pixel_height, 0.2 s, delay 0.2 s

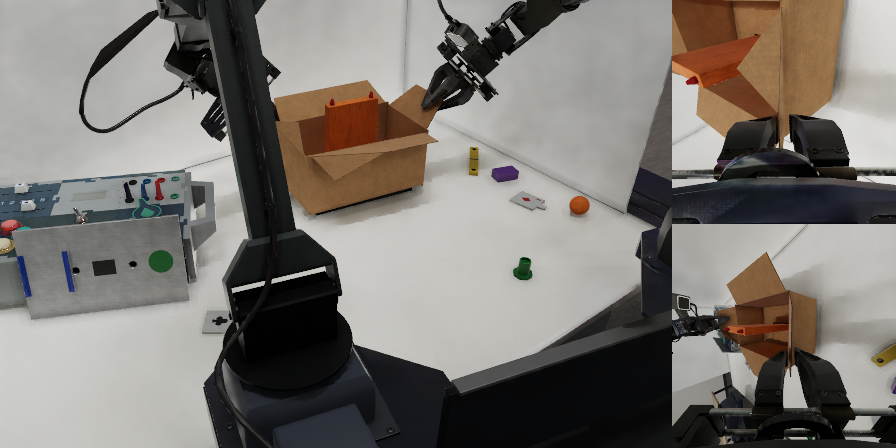R 178 428 1028, -70 71 -5, 66 68 32, 8. L -110 432 949, 48 71 51, -68 67 -29, 8. Camera 586, 0 56 83, 100 0 0

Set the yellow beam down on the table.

R444079202500500500516 L261101198500500500515
